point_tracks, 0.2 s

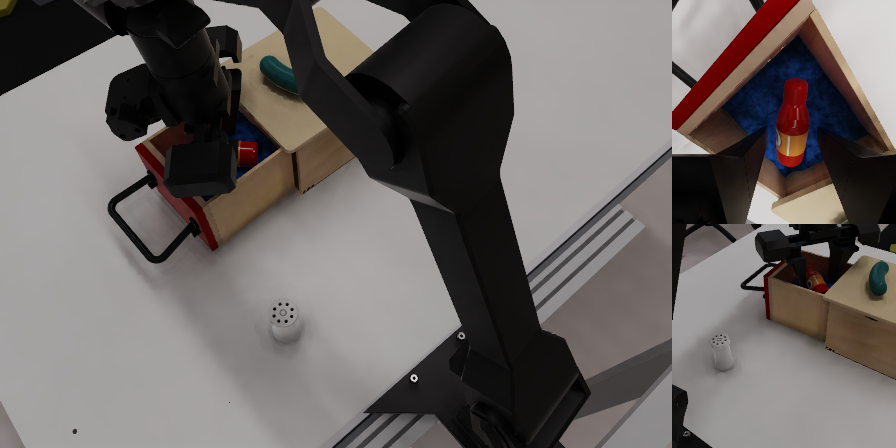R -118 -82 597, 10 44 89, -4 -89 45, 46. Camera 577, 1 -45 -89
0: (189.7, 72.6, 0.491)
1: (225.7, 174.8, 0.582)
2: (228.4, 124.1, 0.612)

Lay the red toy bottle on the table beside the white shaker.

0: (191.8, 75.9, 0.495)
1: (227.8, 167.2, 0.593)
2: (229.5, 135.7, 0.611)
